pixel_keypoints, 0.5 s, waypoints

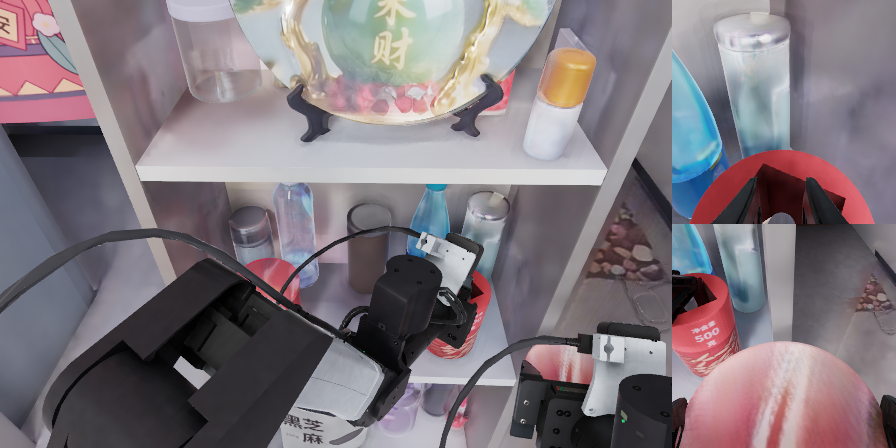R 246 159 490, 16 -28 95, 99 8 -14, 93. L 165 75 638, 60 -33 73, 79 40 -47, 22. Camera 625, -3 -74 -67

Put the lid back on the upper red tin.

R783857500685720499789738501 L559682411637632409577587442
